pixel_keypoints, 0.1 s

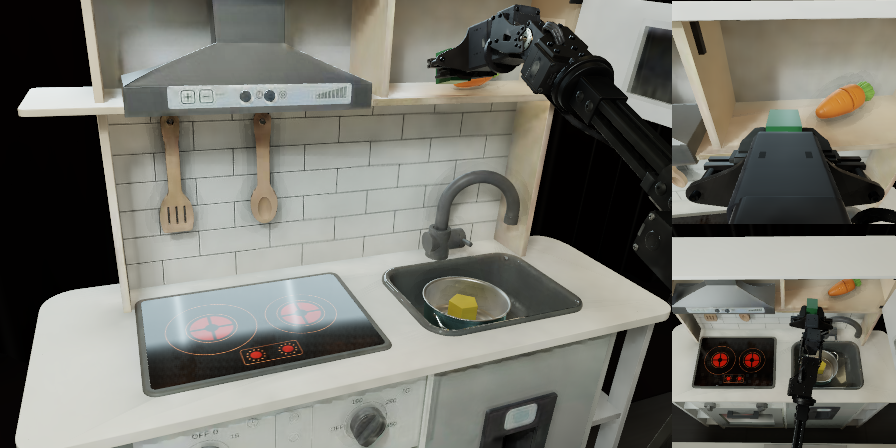R 141 -181 652, -27 -13 95, 96 -7 27, 26. Camera 446, 4 -92 -39

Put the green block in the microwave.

R647256576582260561608259556
